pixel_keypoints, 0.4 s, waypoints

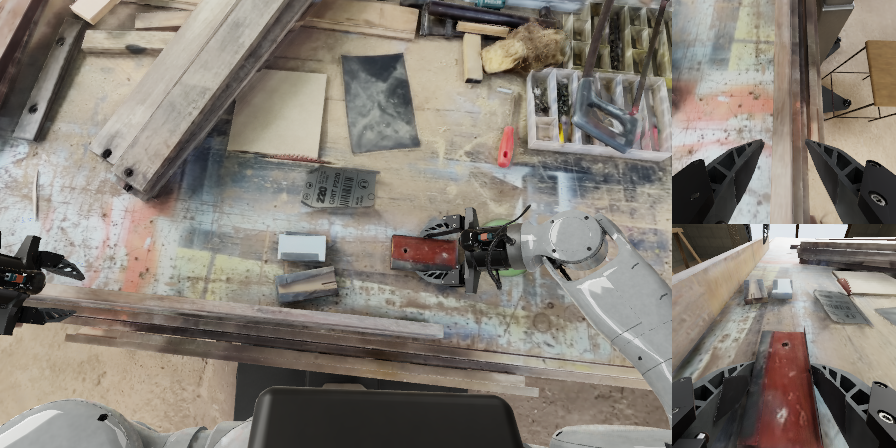R 165 56 830, -80 10 59, 9 -96 28, 65. L -444 118 759, 37 31 87, -10 95 -29, 50. Camera 824, 0 -29 -96

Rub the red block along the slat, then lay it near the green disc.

R664532456595580456597500462 L149576455217646454234556467
